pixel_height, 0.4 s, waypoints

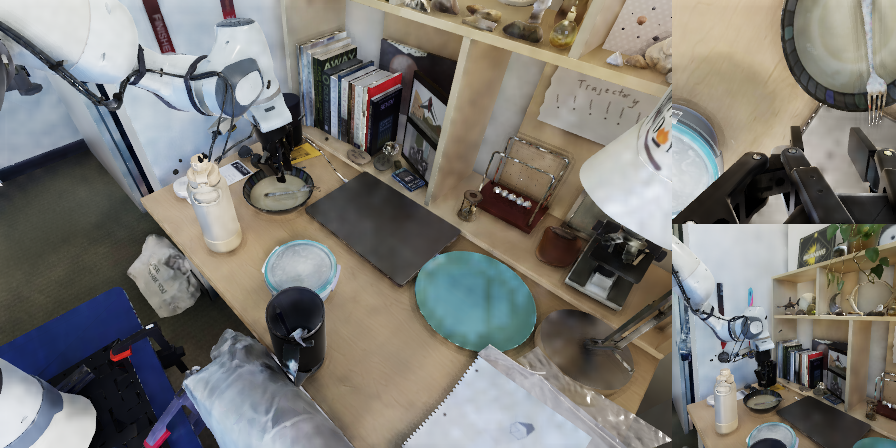R -125 560 704, 14 99 4, 31 -8 95, 39. Camera 744, 0 72 69, 100 0 0

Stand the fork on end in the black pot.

R266171113479486449499
